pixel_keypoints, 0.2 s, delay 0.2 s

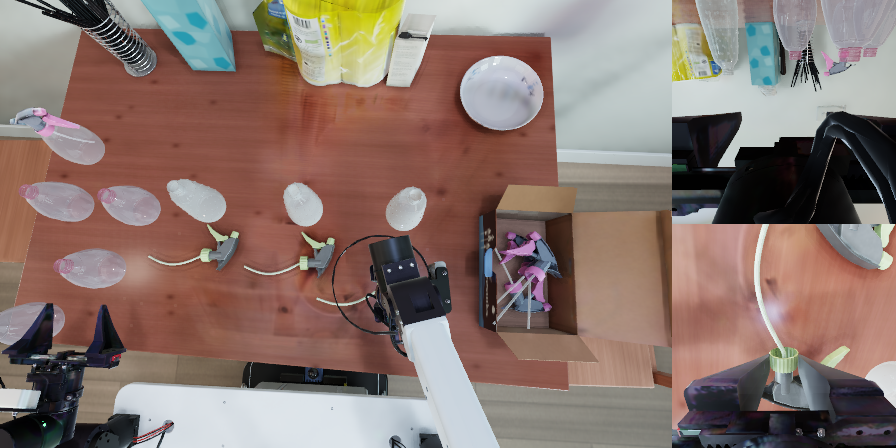R 91 129 641, -2 14 99, -9 -99 13, 28. L -427 143 538, 3 -98 22, -100 -3 3, 88. Camera 713, -6 -19 -98

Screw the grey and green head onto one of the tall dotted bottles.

R533631493525626497525611491
